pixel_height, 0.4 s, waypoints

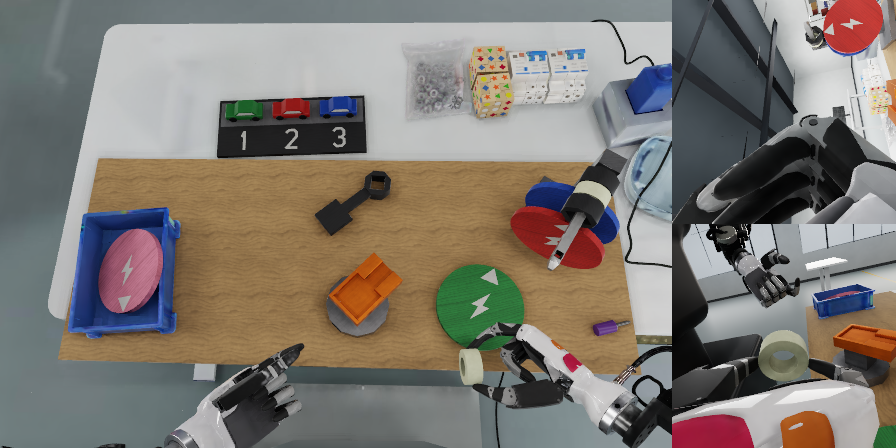R 147 720 71, -99 14 -9, -6 22 97, 43, tips -25 113 190, -27 174 197, -32 130 140, -50 131 138, -69 135 136. L -74 666 86, 73 -28 62, 5 93 36, 31, tips 25 121 190, 26 172 196, 33 132 139, 50 134 137, 68 137 135. Camera 875, -4 94 35, 100 4 0

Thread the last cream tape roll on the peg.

R471349208472528553457t500499500i500501500r500500500 L297350209500500500505t500501500i500500500
